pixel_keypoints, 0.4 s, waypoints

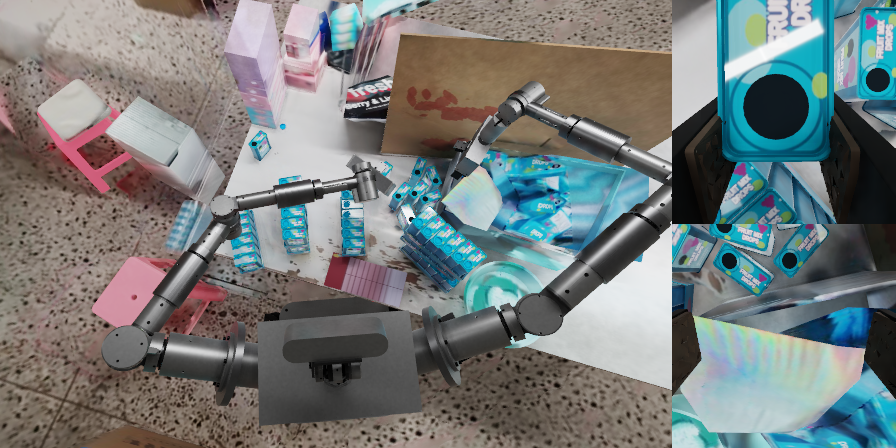R 387 -182 1158, -5 27 96, 53 -81 25, 78. L 137 -147 1267, 24 0 97, 77 61 -19, 31. Camera 1340, 0 -30 -96

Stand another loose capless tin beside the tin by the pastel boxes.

R641383499618428499632392499 L495389549508399547497393544
